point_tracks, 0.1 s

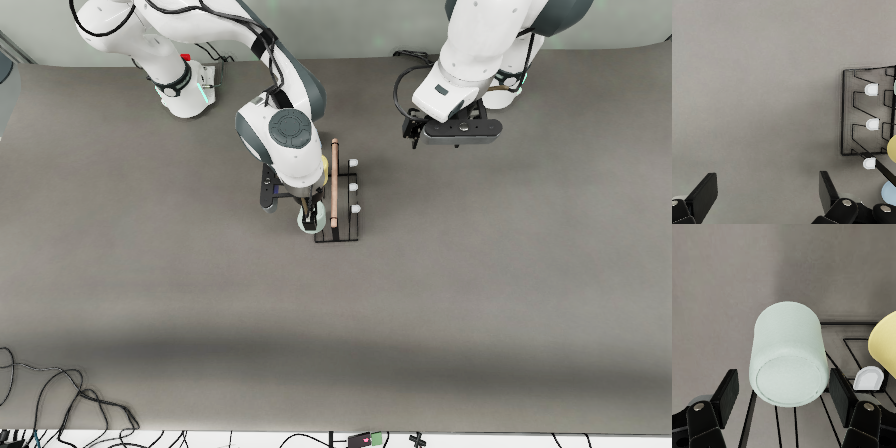R -59 -34 853, 5 35 94, 0 -94 35, 76. L 209 -168 697, 5 34 94, -100 1 4, 85. Camera 936, -4 -34 -94
0: (307.5, 190.6, 0.741)
1: (313.0, 228.3, 0.836)
2: (313.8, 194.2, 0.870)
10: (450.5, 106.5, 0.584)
11: (409.6, 145.2, 0.699)
12: (459.8, 144.2, 0.695)

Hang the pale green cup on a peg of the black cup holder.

0: (303.8, 179.7, 0.695)
1: (309.7, 223.1, 0.790)
2: (310.7, 182.6, 0.826)
10: (450.6, 106.5, 0.584)
11: (409.6, 145.2, 0.699)
12: (459.7, 144.2, 0.694)
